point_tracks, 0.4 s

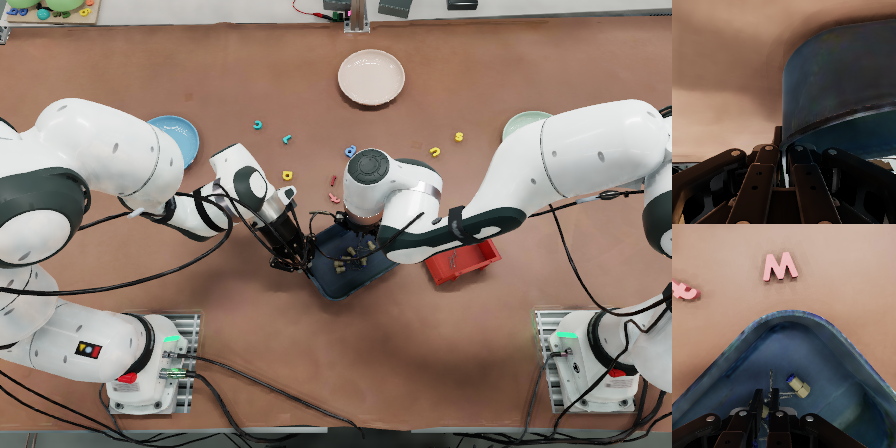R 63 22 1013, 3 33 94, 97 22 -10, 11. L -67 119 992, 47 77 42, 85 -53 1, 5. Camera 1034, -2 -33 -94
0: (362.8, 215.9, 0.900)
1: (355.1, 231.4, 1.015)
2: (367.1, 234.0, 1.011)
10: (282.7, 235.4, 0.941)
11: (313.1, 270.1, 0.992)
12: (304.3, 275.5, 0.991)

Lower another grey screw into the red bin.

0: (361.6, 220.9, 0.932)
1: (354.1, 235.4, 1.047)
2: (366.0, 238.0, 1.044)
10: (282.7, 235.3, 0.941)
11: (312.2, 270.5, 0.992)
12: (305.2, 274.9, 0.992)
